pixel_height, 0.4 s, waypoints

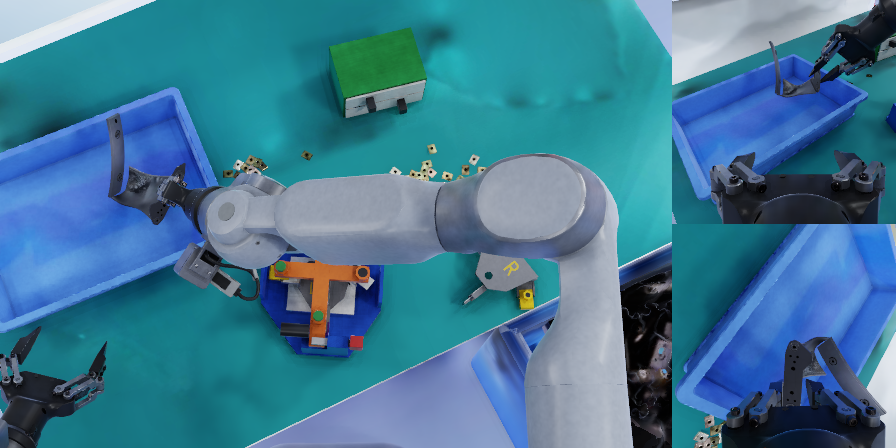R -242 1163 395, -50 76 41, -73 -63 27, 26. L -347 1115 178, 17 58 80, 98 2 -22, 90. Camera 1254, 0 96 29, 100 0 0

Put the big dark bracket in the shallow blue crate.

R170198068501500500481
